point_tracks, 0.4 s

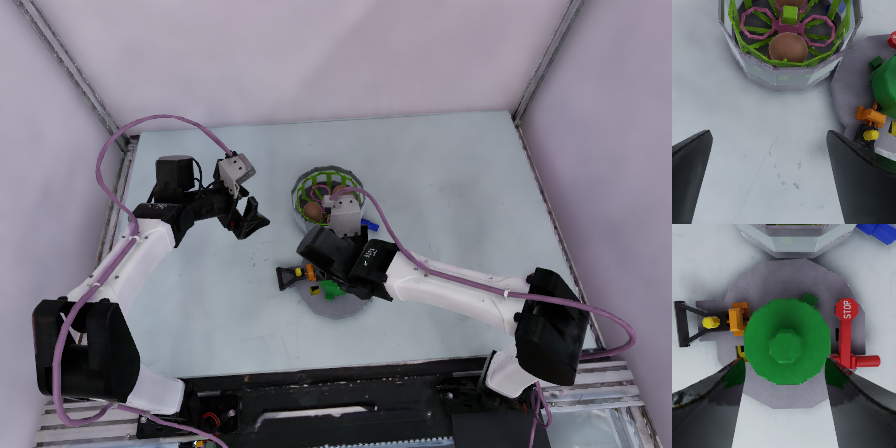R 5 74 857, -14 -23 96, 99 -12 11, 55. L -176 -39 887, 71 -20 68, 58 71 -40, 83. Camera 923, -1 -49 -87
0: (347.8, 280.9, 0.742)
1: (320.4, 262.1, 0.853)
2: (355.8, 257.4, 0.861)
10: (202.4, 216.4, 0.806)
11: (266.5, 222.6, 0.866)
12: (242.3, 189.5, 0.907)

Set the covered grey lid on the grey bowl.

0: (346.9, 287.8, 0.749)
1: (320.2, 267.6, 0.860)
2: (355.1, 261.2, 0.867)
10: (202.4, 216.4, 0.806)
11: (266.5, 222.6, 0.866)
12: (242.2, 189.5, 0.907)
